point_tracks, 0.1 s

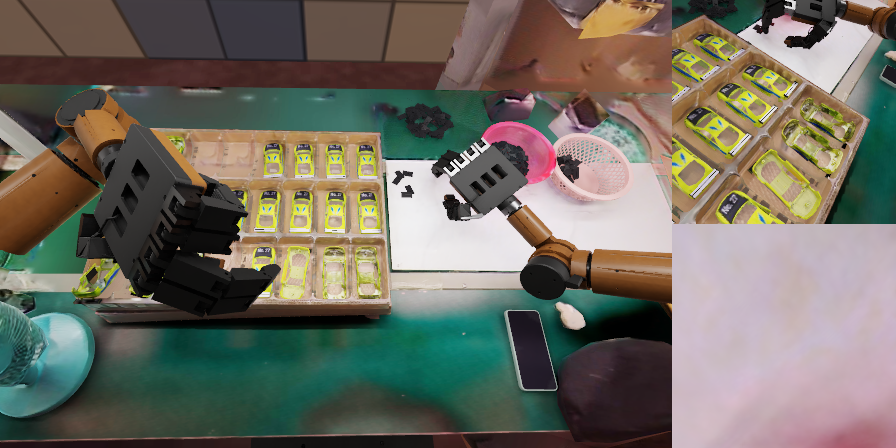R 311 -103 885, -2 15 99, 2 99 -15, 63, tips -96 -76 147, -114 -138 155, -89 -156 152, -37 -90 43, -19 -109 34. L -137 61 429, 47 35 81, 86 3 -51, 67, tips -95 70 152, -115 140 154, -91 159 152, -37 90 43, -19 109 34. Camera 776, 3 -41 -91
0: (466.4, 173.4, 0.767)
1: (447.2, 172.4, 0.892)
2: (449.4, 201.5, 0.879)
3: (-0.096, -0.076, 0.147)
4: (-0.114, -0.138, 0.155)
5: (-0.089, -0.156, 0.152)
6: (-0.037, -0.090, 0.043)
7: (-0.019, -0.109, 0.034)
10: (149.4, 242.7, 0.331)
11: (257.6, 273.0, 0.407)
12: (212.2, 266.3, 0.451)
13: (-0.095, 0.070, 0.152)
14: (-0.115, 0.140, 0.154)
15: (-0.091, 0.159, 0.152)
16: (-0.037, 0.090, 0.043)
17: (-0.019, 0.109, 0.034)

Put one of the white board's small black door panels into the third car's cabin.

0: (467.8, 178.2, 0.761)
1: (449.5, 177.1, 0.886)
2: (450.0, 206.1, 0.873)
4: (-0.114, -0.138, 0.154)
5: (-0.089, -0.155, 0.152)
7: (-0.019, -0.109, 0.035)
10: (149.4, 242.7, 0.331)
11: (257.3, 273.0, 0.407)
12: (212.3, 266.4, 0.451)
13: (-0.095, 0.071, 0.152)
16: (-0.037, 0.091, 0.043)
